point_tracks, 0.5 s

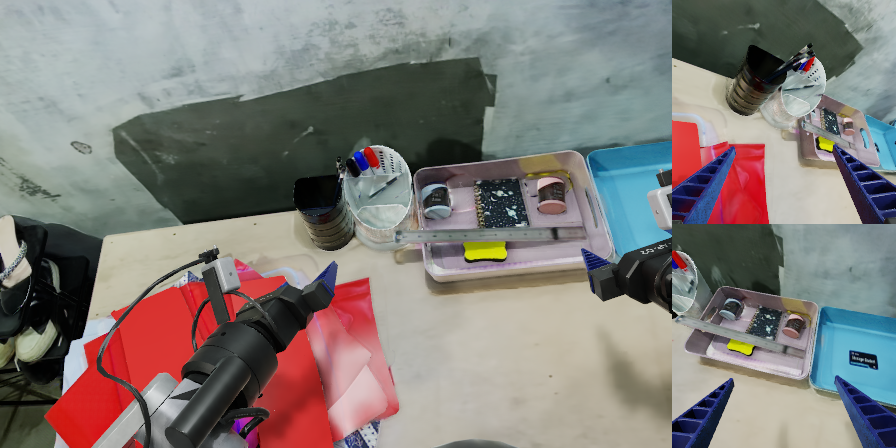R 367 19 654, -8 -34 94, 94 -34 -4, 103. L -41 76 741, 39 -52 76, 71 -35 -61, 99. Camera 864, -19 -46 -87
0: (695.6, 281.0, 0.541)
1: (579.3, 255.4, 0.656)
2: (672.3, 222.9, 0.651)
10: (266.2, 333.9, 0.650)
11: (336.6, 264.0, 0.705)
12: (280.4, 288.1, 0.778)

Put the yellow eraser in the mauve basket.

0: (695.6, 281.0, 0.541)
1: (579.2, 255.4, 0.656)
2: (672.5, 222.9, 0.651)
10: (258.2, 336.8, 0.643)
11: (332.0, 267.3, 0.699)
12: (270.9, 289.6, 0.771)
